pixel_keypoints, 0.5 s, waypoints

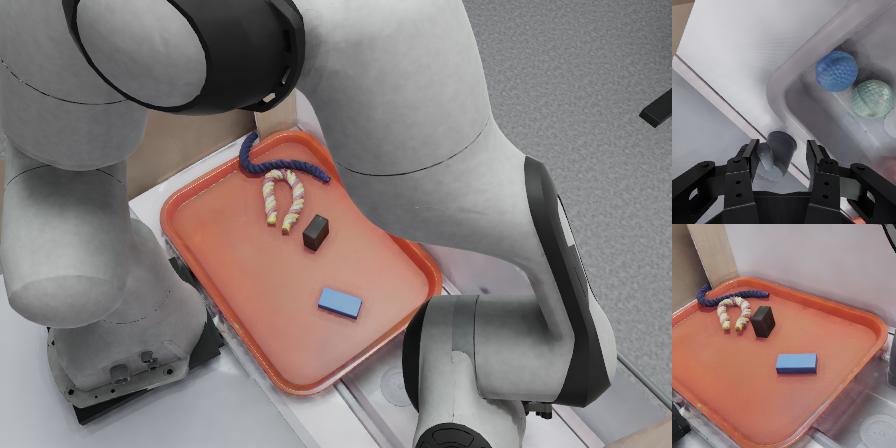R 219 222 793, 37 8 93, -93 3 37, 42. Camera 845, 0 -50 -87

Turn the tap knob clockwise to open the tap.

R646771502679749504636742501
